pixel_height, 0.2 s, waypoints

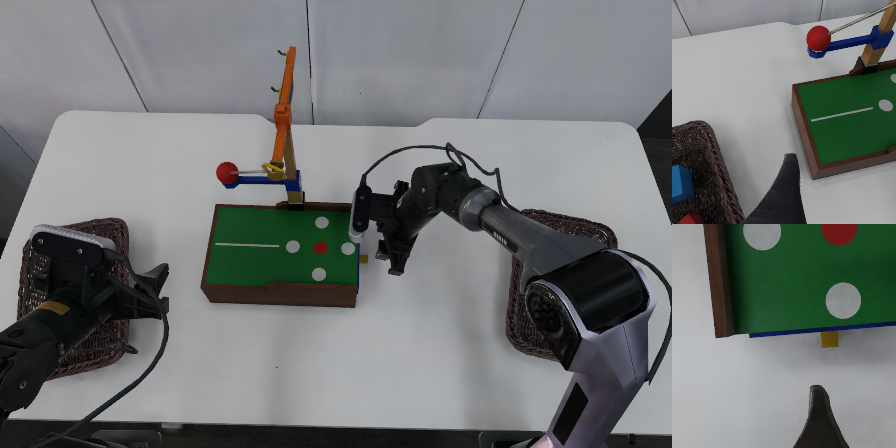R 89 757 378, -25 96 8, 11 -5 99, 45. L -264 581 253, 19 62 76, 97 -1 -23, 69. Camera 884, 1 88 48, 100 -1 0

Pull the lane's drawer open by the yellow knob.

R379244106494491502501 L140272317511509498501
